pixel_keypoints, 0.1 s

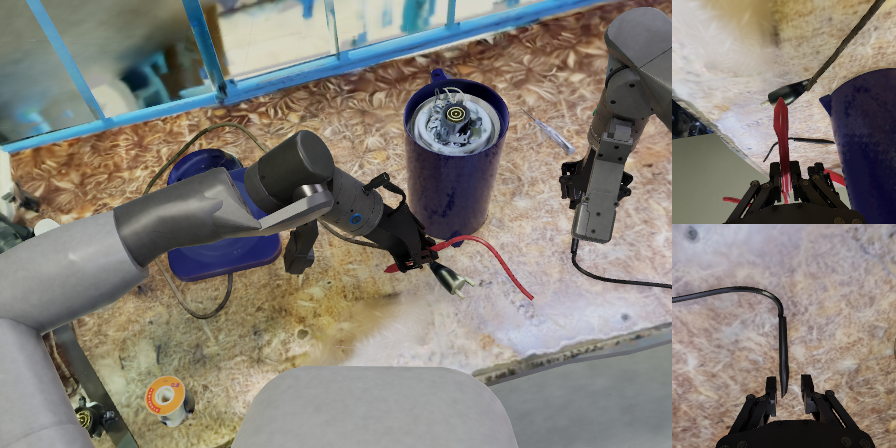R 346 -29 907, 10 51 85, -95 -20 23, 23. L 119 34 835, 64 33 69, -12 -84 52, 10. Camera 845, -9 -55 -83

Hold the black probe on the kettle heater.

R769393504766476503730467504 L538493500592531498595551504
